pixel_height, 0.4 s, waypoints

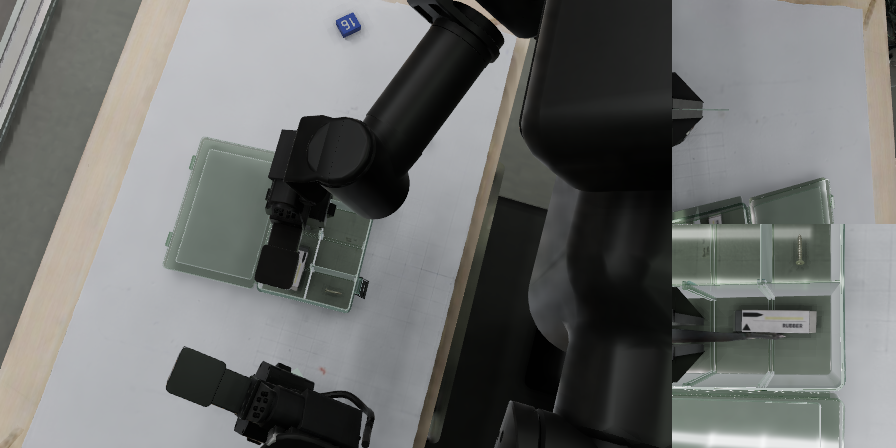R -47 1083 264, 0 100 0, -97 0 24, 15. L -99 953 16, -34 93 14, 37 0 93, 1. Camera 1103, 0 97 23, 100 0 0

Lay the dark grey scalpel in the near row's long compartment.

R303219013500500500501 L252395150500500500499
